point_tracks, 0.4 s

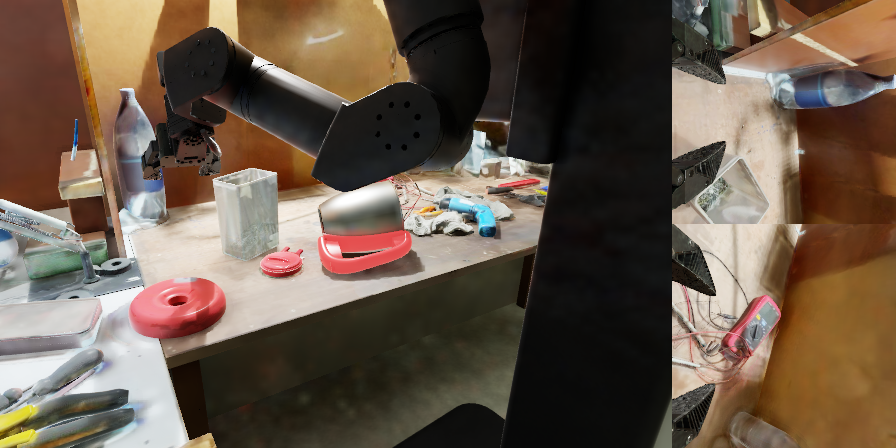R 239 -243 1271, -62 36 70, 65 -27 71, 95. L -289 -87 819, -36 27 90, 91 -13 40, 67. Camera 410, 0 -93 -37
0: (452.2, 117.9, 1.187)
1: (408.2, 142.4, 1.230)
2: (428.8, 137.2, 1.312)
10: (183.7, 150.2, 0.712)
11: (204.7, 175.1, 0.837)
12: (155.6, 179.2, 0.802)

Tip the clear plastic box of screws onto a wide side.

10: (223.0, 140.3, 0.744)
11: (226.8, 165.4, 0.865)
12: (190.1, 169.9, 0.829)
